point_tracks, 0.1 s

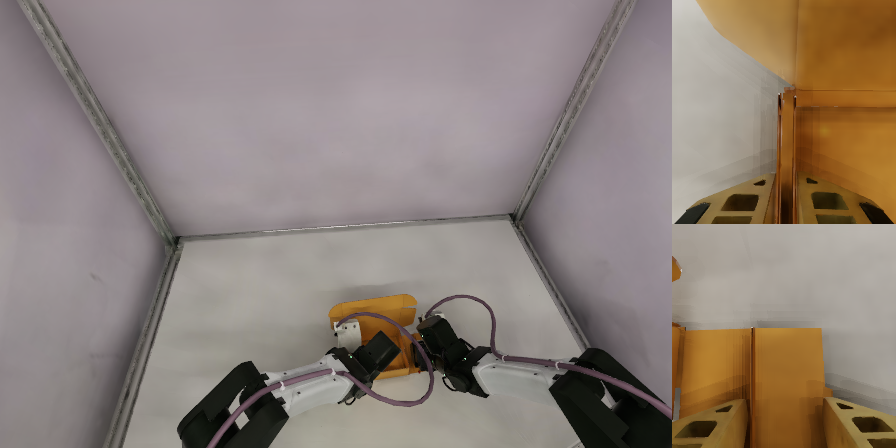R 228 314 885, -7 14 99, 99 -9 9, 36. L 28 324 853, -8 13 99, 99 -12 10, 6. Camera 884, -3 -68 -73
0: (444.4, 359.8, 0.767)
1: (415.6, 349.9, 0.882)
2: (437.0, 347.1, 0.887)
10: (353.6, 371.2, 0.734)
11: (352.7, 356.4, 0.854)
12: (341.9, 358.2, 0.852)

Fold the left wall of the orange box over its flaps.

0: (442.9, 358.5, 0.760)
1: (417.3, 348.9, 0.877)
2: (436.8, 346.4, 0.879)
10: (353.2, 371.9, 0.735)
11: (351.4, 357.5, 0.854)
12: (342.4, 359.3, 0.852)
